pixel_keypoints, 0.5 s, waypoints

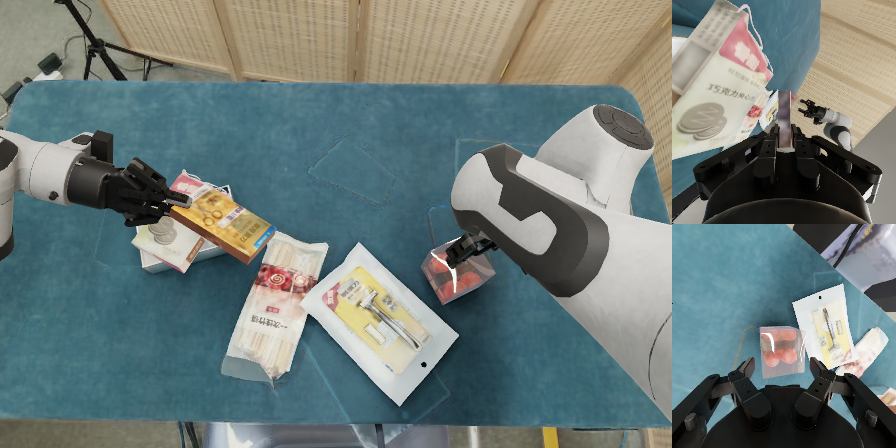R 226 48 752, -21 46 86, -88 30 -37, 85. L -256 -30 740, 95 26 20, 32 -70 -63, 17. Camera 844, 0 -37 -93

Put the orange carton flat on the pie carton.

R675494500659528501609561498 L236442541310458533311469524
